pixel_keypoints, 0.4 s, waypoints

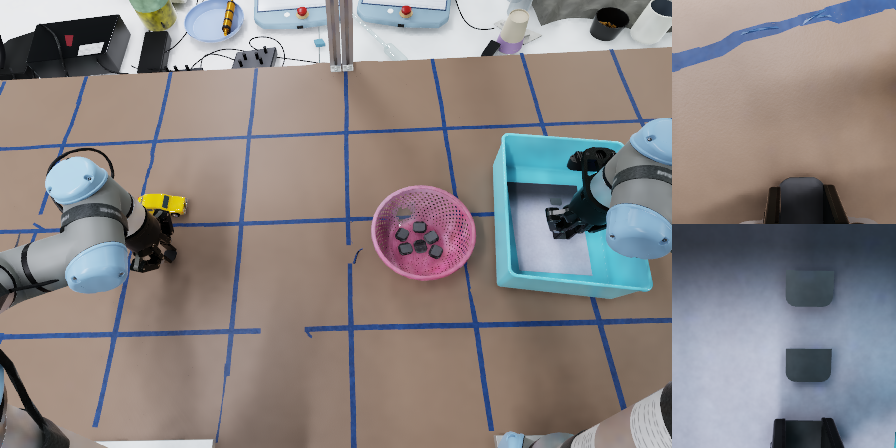R 476 18 835, 5 42 90, 100 5 -8, 23. L -365 64 863, 5 42 91, 22 -89 40, 25. Camera 806, -5 -42 -91

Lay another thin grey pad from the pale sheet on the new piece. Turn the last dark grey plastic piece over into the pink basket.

R761464471720505474739507475 L303505473333533471329547482
